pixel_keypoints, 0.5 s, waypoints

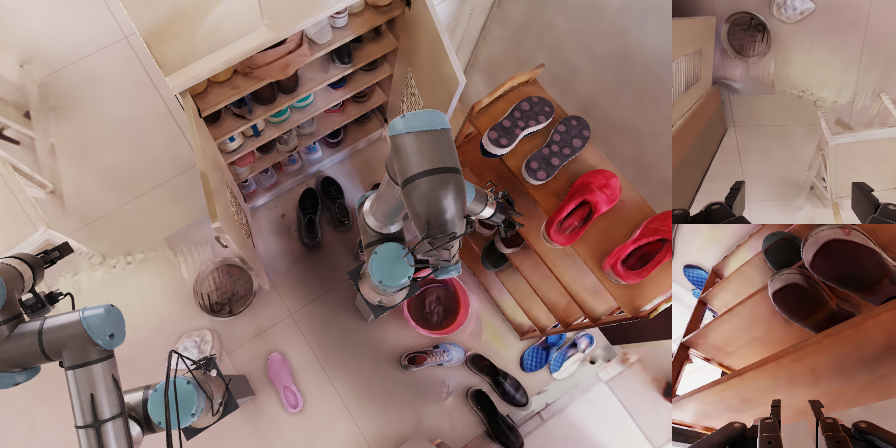R 521 -11 1372, 75 22 62, 5 -96 28, 26. L -620 76 1017, -24 -12 96, -86 49 -16, 87. Camera 1979, 0 -30 -95

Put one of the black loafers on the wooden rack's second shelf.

R653472502676491505675481500
